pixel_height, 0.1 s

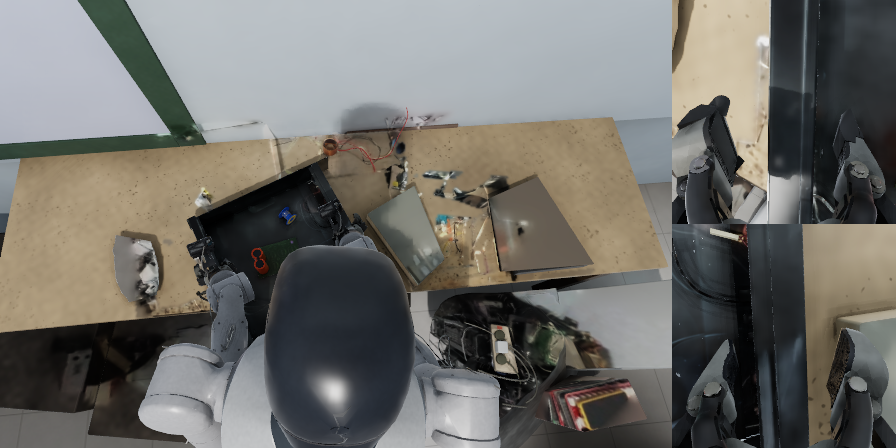R 53 1164 401, -7 78 62, 88 -25 41, 72. L -358 1164 264, -45 77 45, 85 22 48, 73. Camera 1252, 1 94 33, 100 -1 0

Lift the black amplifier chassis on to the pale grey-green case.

R348226079500500500499 L214268079500501500499
